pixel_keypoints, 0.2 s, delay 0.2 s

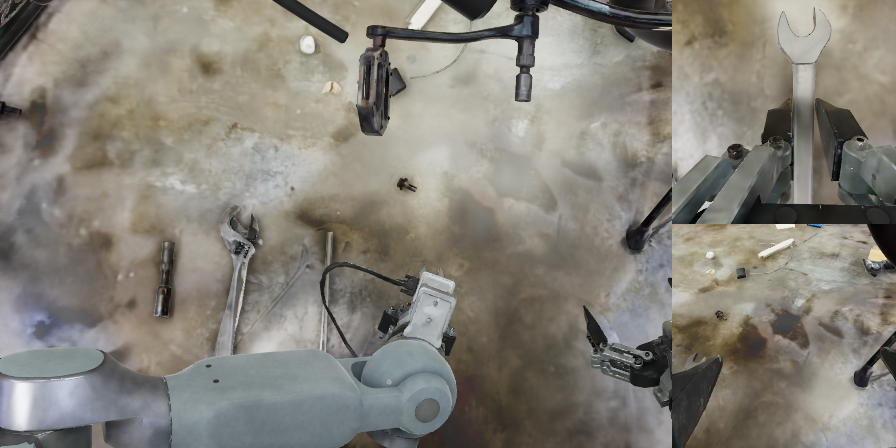R 324 77 1100, -24 -64 73, 95 -29 6, 101. L 110 112 1288, 12 -19 97, 94 33 -6, 16. Camera 1332, 0 -21 -98

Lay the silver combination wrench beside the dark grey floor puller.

L534648499550610499535603499
